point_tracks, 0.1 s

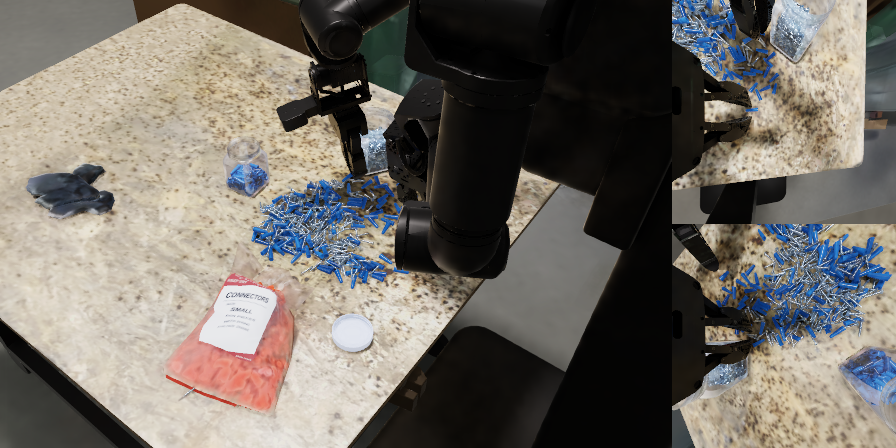R 42 -106 1336, 15 67 73, -32 -66 68, 17. L 163 -26 1240, 18 51 84, 80 43 -43, 20. Camera 898, 0 -71 -71
0: (348.5, 127.3, 1.249)
1: (359.3, 178.1, 1.324)
2: (353.3, 167.3, 1.349)
10: (416.5, 174.9, 1.139)
11: (430.3, 215.1, 1.232)
12: (412.2, 206.3, 1.249)

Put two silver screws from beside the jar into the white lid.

0: (349.0, 130.7, 1.256)
1: (360.1, 180.6, 1.332)
2: (354.1, 169.8, 1.356)
10: (416.5, 178.6, 1.152)
11: (429.6, 218.0, 1.245)
12: (412.1, 209.4, 1.261)
